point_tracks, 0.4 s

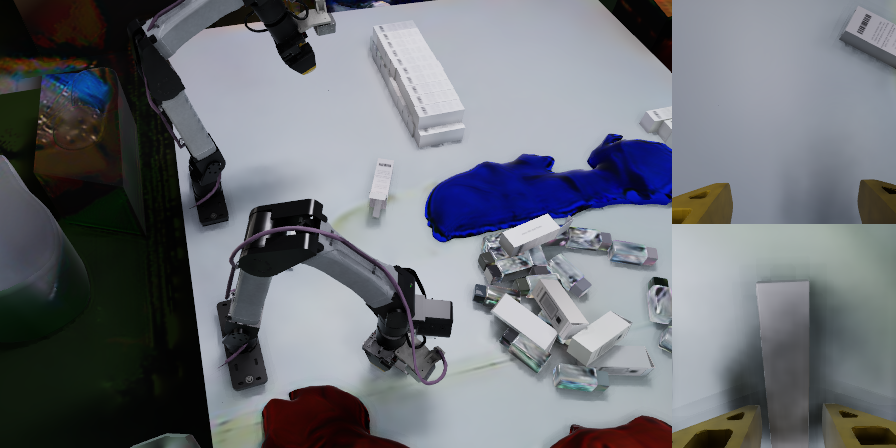R 104 266 1144, 0 60 80, -60 64 -48, 25. L -66 -359 1238, 42 44 79, 30 76 -58, 50. Camera 1086, 0 -60 -80
0: (392.2, 328.3, 1.048)
1: (393.4, 347.0, 1.155)
2: (381.3, 363.5, 1.133)
10: (278.5, 21.0, 1.143)
11: (310.3, 70.2, 1.218)
12: (301.7, 51.3, 1.258)

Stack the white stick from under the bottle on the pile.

0: (392.8, 323.3, 1.034)
1: (391.7, 345.1, 1.137)
2: (383.4, 356.8, 1.122)
10: (278.6, 20.9, 1.143)
11: (310.4, 70.2, 1.218)
12: (301.8, 51.2, 1.258)
